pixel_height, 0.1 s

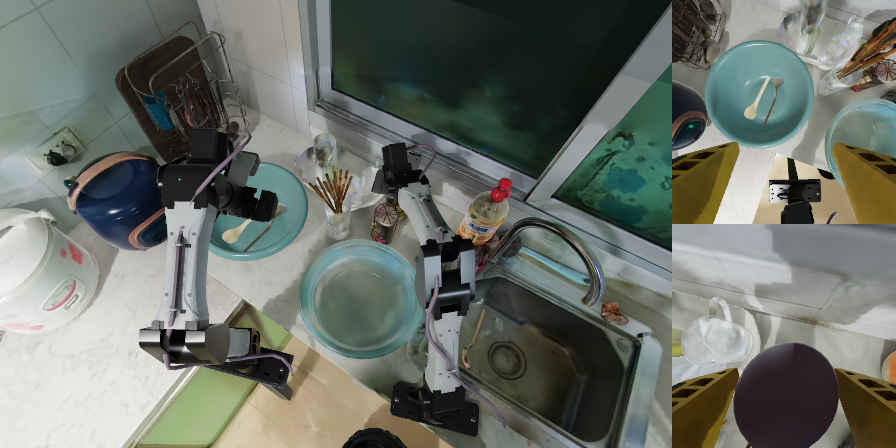R 178 865 621, 20 82 54, 94 0 -34, 94. L -200 673 450, 13 89 44, 97 -2 -25, 94. Camera 981, -1 86 51, 100 1 0

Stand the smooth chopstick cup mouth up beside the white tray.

R401189115500500500460 L250198308499497494500
